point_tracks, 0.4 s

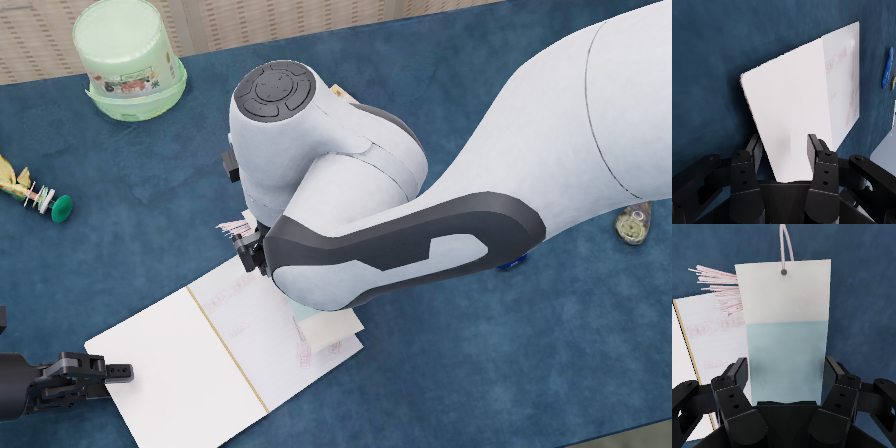R -52 39 848, -1 46 89, 90 -39 21, 66. L -278 194 827, 73 11 68, 62 -51 -59, 42. Camera 859, 0 -46 -89
0: (289.1, 209.6, 0.741)
1: (263.1, 268.8, 0.839)
2: (325.3, 241.5, 0.857)
10: (6.9, 387.0, 0.746)
11: (121.1, 371.7, 0.809)
12: (99.8, 390.5, 0.846)

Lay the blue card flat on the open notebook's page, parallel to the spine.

0: (266.7, 243.9, 0.758)
1: (259.7, 293.8, 0.859)
2: (290.1, 275.2, 0.871)
10: (6.7, 387.0, 0.746)
11: (121.0, 371.6, 0.809)
12: (99.7, 390.5, 0.846)
